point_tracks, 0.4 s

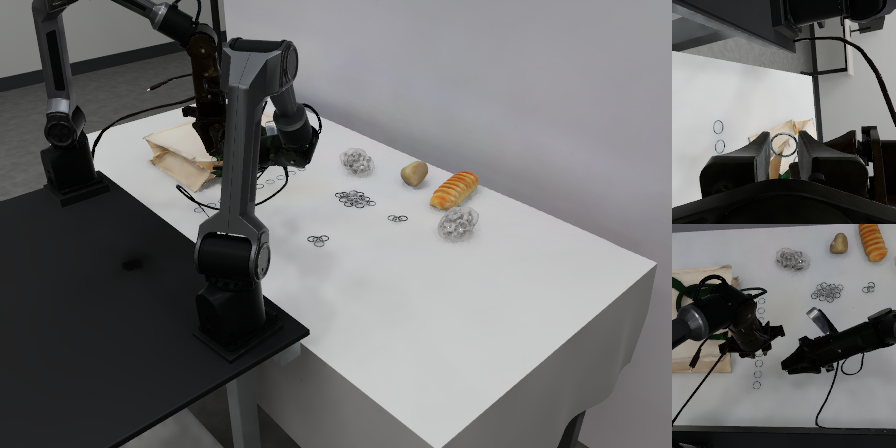R -237 -130 1293, -78 6 63, -20 -97 -17, 21. L -259 -165 1372, 1 85 52, -86 -25 43, 21. Camera 727, 0 -85 -52
0: (260.8, 152.4, 1.218)
1: (221.4, 169.8, 1.296)
2: (216.7, 149.8, 1.289)
10: (209.1, 93.7, 1.309)
11: (208.2, 145.4, 1.381)
12: (223.2, 149.2, 1.363)

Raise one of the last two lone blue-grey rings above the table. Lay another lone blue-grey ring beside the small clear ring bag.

0: (260.7, 152.5, 1.217)
1: (221.1, 168.9, 1.296)
2: (216.9, 151.0, 1.289)
10: (256.0, 93.6, 1.403)
11: (256.7, 140.4, 1.481)
12: (267.2, 143.3, 1.467)
